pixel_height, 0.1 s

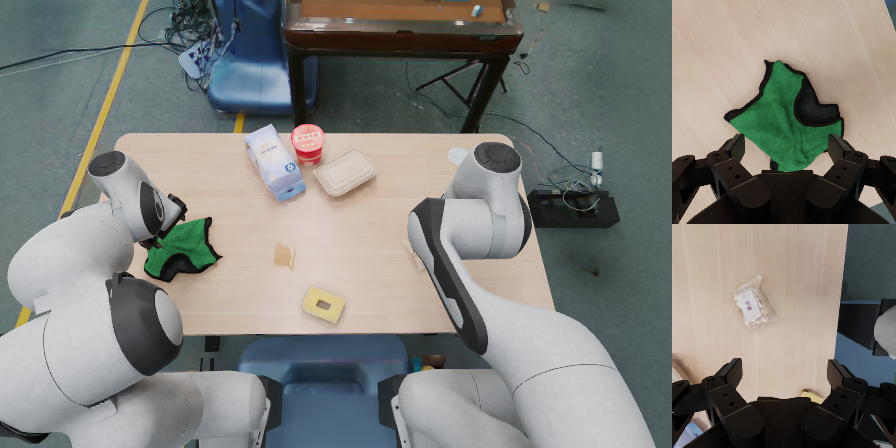R 258 805 339, 1 100 0, 3 0 -100, 85. L -427 945 417, -1 100 1, -50 0 -87, 85. Camera 1105, 2 91 42, 100 -2 0

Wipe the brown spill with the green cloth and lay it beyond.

L167230143499505500500
